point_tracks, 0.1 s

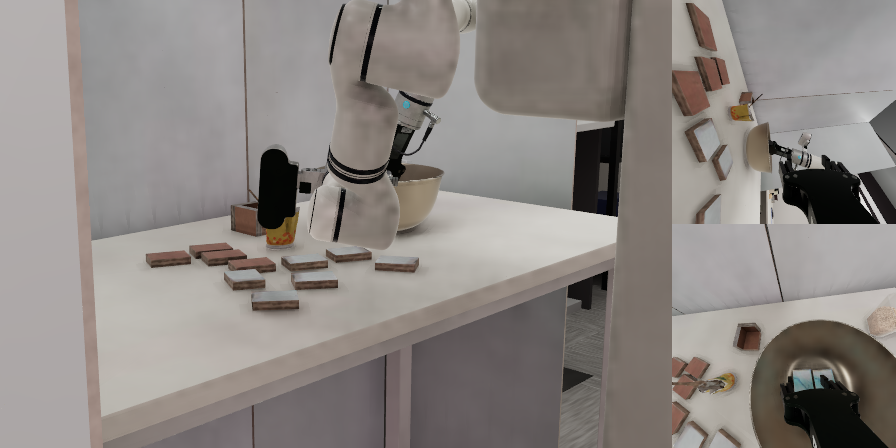R 57 -49 1532, -39 85 35, 67 0 74, 58. L 17 -106 1249, 2 -31 95, 10 -94 -31, 61. Camera 326, 0 -98 -21
0: (400.1, 130.7, 1.490)
1: (354.8, 194.1, 1.504)
2: (385.1, 195.3, 1.561)
10: (347.6, 167.8, 1.135)
11: (351.6, 116.0, 1.237)
12: (345.0, 174.3, 1.262)

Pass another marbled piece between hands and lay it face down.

0: (398.5, 130.6, 1.492)
1: (352.4, 193.9, 1.504)
2: (384.5, 195.1, 1.565)
10: (347.8, 167.8, 1.135)
11: (351.8, 115.5, 1.237)
12: (345.2, 174.7, 1.262)
